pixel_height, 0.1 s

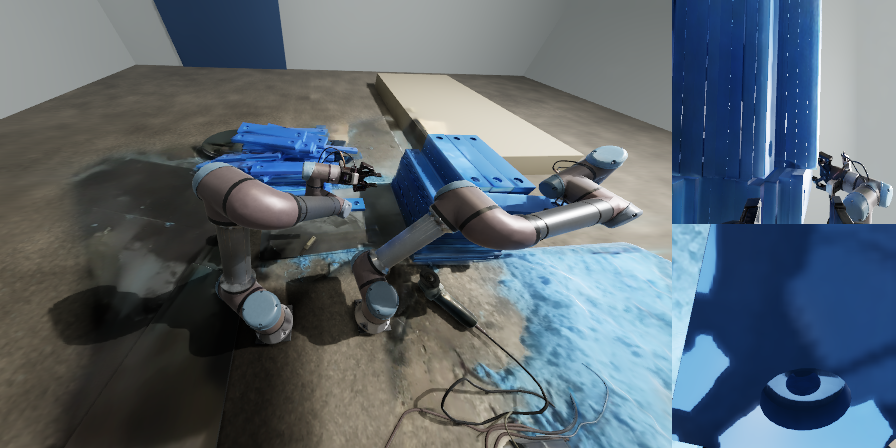R 1017 540 592, 52 83 18, -33 0 94, 87. L 200 504 674, 98 16 8, 16 -99 2, 48. Camera 893, 3 77 64, 100 -4 0

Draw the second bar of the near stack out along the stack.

R562205357499503504501 L381182387500504498501
